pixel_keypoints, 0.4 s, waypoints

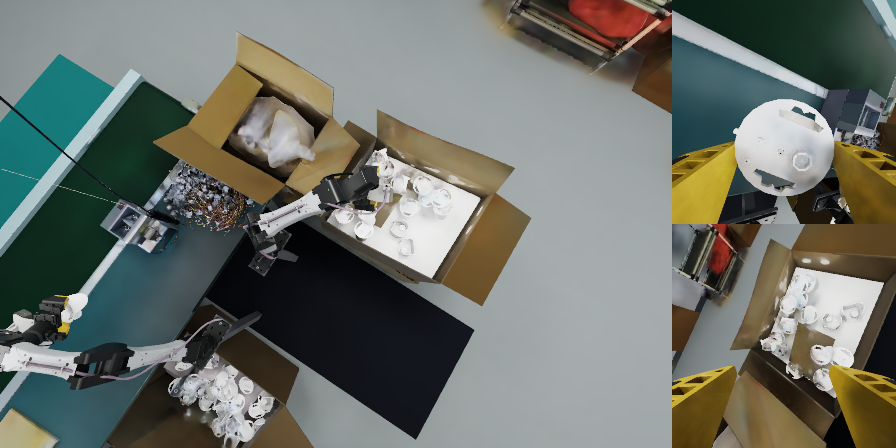R 133 -125 1002, 60 -19 78, -3 96 26, 93. L -927 300 1005, -13 -32 94, 22 -93 -28, 88. Camera 1267, 0 -16 -99

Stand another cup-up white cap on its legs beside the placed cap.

R555474606571461618560507589 L200675546227631558222670529
